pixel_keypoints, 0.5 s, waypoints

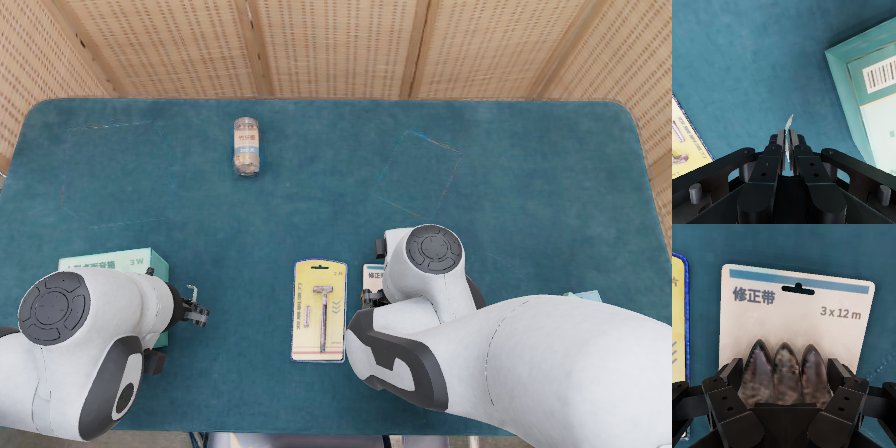R 113 152 857, -2 37 93, 100 -7 5, 72. L -248 138 755, 6 18 98, -96 -27 11, 4. Camera 876, 0 -37 -93

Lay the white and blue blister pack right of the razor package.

R570598510533624509588617508 L319624500347621500358625500
